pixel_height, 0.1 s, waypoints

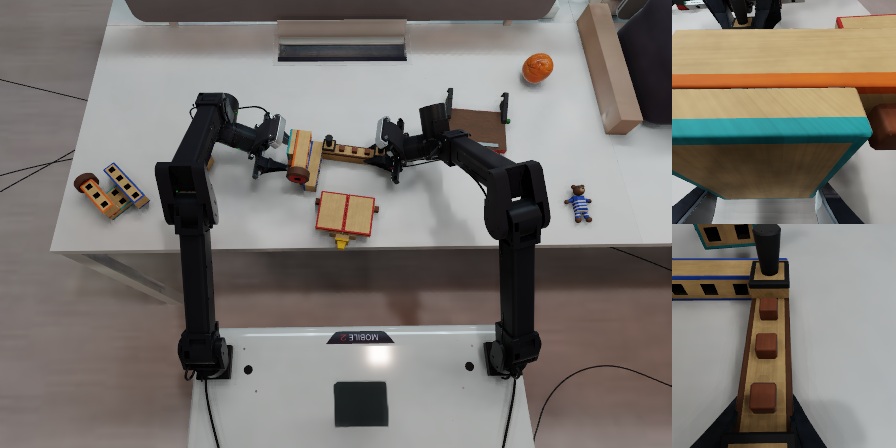R 92 886 531, -86 50 13, 15 0 99, 31. L -103 855 511, 86 50 -7, -12 6 -99, 63. Camera 907, 1 93 36, 100 -1 0

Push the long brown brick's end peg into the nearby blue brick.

R370156021500500500469 L290157041498500500460
